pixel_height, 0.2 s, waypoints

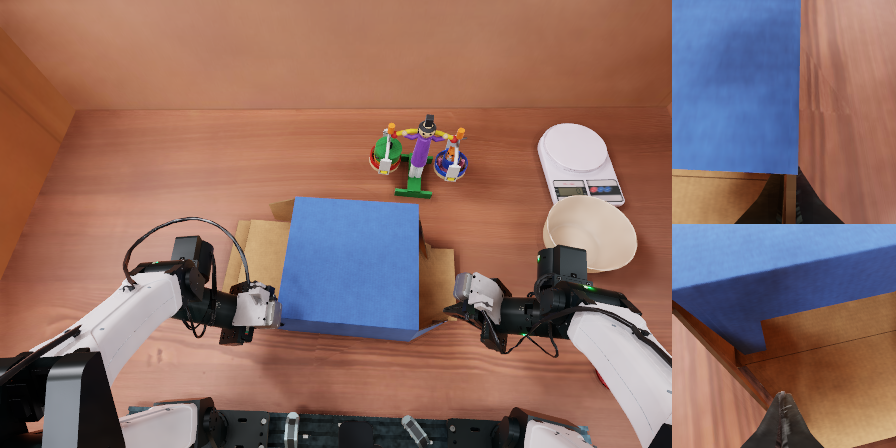R 175 658 149, -72 66 21, 32 5 94, 0. L -137 675 137, 71 70 -5, -7 0 -100, 3. Camera 752, -4 90 44, 100 4 0

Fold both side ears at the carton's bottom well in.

R462318094503478482500 L277322077500500500497
